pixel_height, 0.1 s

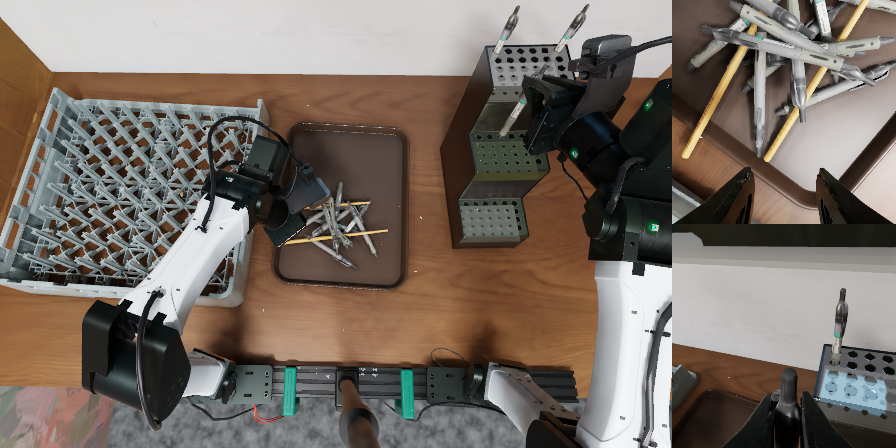R 254 452 353, -31 28 91, 95 10 29, 11. L -88 761 277, 27 95 17, 55 -1 -84, 29. Camera 906, -1 94 34, 100 1 0

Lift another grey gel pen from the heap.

R554073466503503489489 L293225141501502499501
